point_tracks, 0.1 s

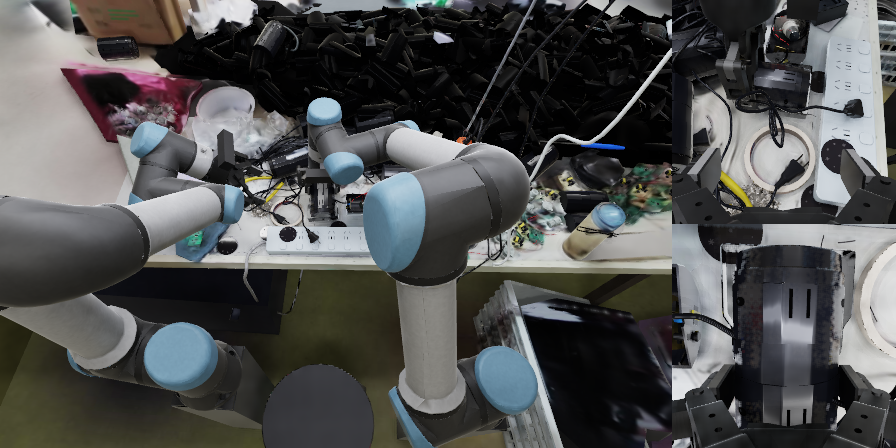R -38 -96 1144, -4 53 85, -100 3 -7, 68. L -189 -93 1015, 67 27 69, 17 85 -49, 82. Camera 987, 2 -50 -87
0: (323.1, 161.7, 1.042)
1: (337.9, 189.6, 1.147)
2: (306.7, 190.3, 1.141)
10: (218.1, 169.5, 0.932)
11: (261.7, 203.6, 0.989)
12: (258.6, 170.7, 1.040)

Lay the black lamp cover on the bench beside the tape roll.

0: (323.1, 168.4, 1.063)
1: (335.2, 195.5, 1.167)
2: (309.9, 196.1, 1.162)
10: (218.0, 169.4, 0.932)
11: (261.6, 203.6, 0.989)
12: (258.5, 170.6, 1.040)
